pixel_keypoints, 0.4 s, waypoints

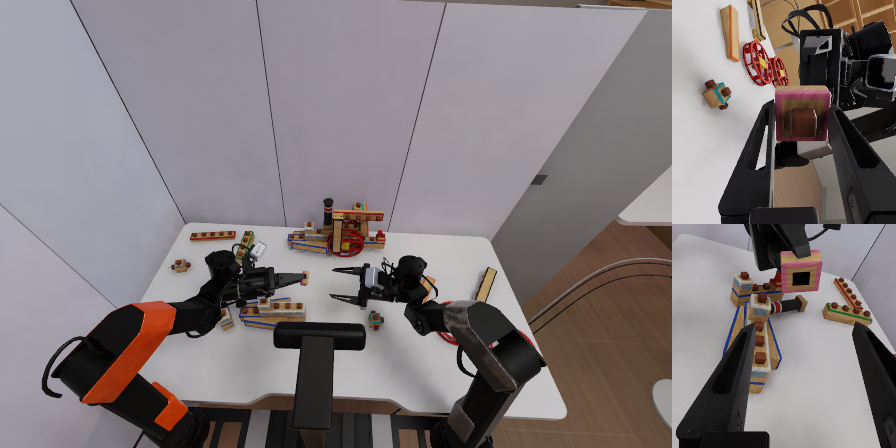R -2 147 694, -99 -9 11, 13 -89 43, 59. L -87 134 693, 95 -9 28, 23 -38 -90, 31. Camera 808, 4 -69 -72

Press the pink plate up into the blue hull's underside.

R537591515488613504491561505 L416591500466579521465581481
